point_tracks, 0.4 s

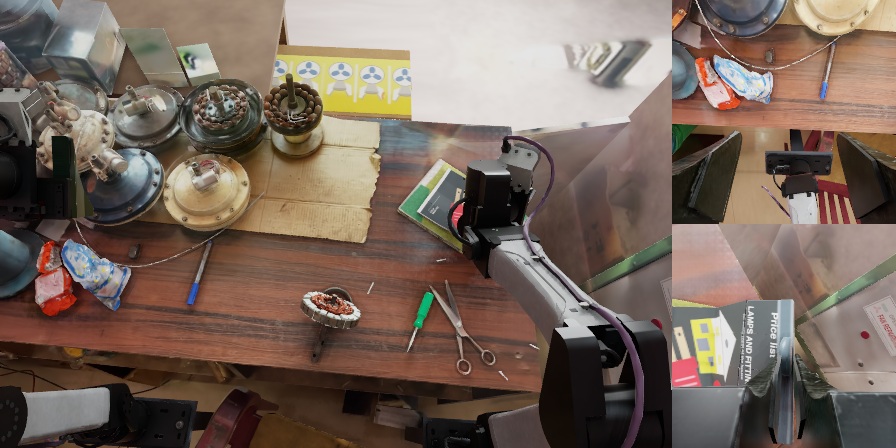R 345 -30 786, 68 -36 64, 73 35 -59, 10. L -391 -26 573, 3 -6 100, 100 3 -3, 87. Camera 827, 0 -43 -90
0: (489.8, 231.7, 0.709)
1: (510.0, 205.8, 0.795)
2: (525.8, 211.0, 0.777)
10: (-24.0, 206.8, 0.453)
11: (91.8, 206.5, 0.571)
12: (16.1, 204.6, 0.574)

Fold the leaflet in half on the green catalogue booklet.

0: (468.4, 219.6, 0.723)
1: (496.6, 195.9, 0.800)
2: (506.6, 196.7, 0.786)
10: (-24.1, 206.9, 0.453)
11: (91.8, 206.5, 0.571)
12: (16.0, 204.7, 0.574)
